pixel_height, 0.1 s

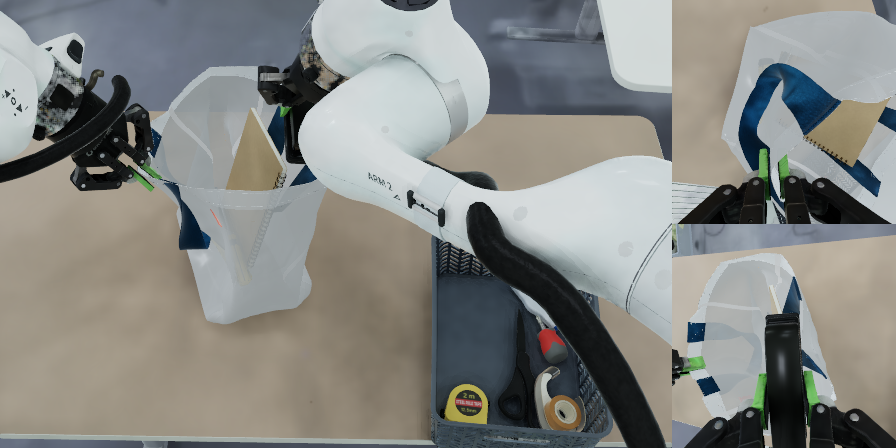R -45 700 652, -30 86 42, 95 28 11, 27. L -254 817 633, 43 90 9, 65 -38 66, 7. Camera 1045, 0 83 56, 100 0 0

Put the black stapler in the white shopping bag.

R282101343503499499473 L147176228500500500493
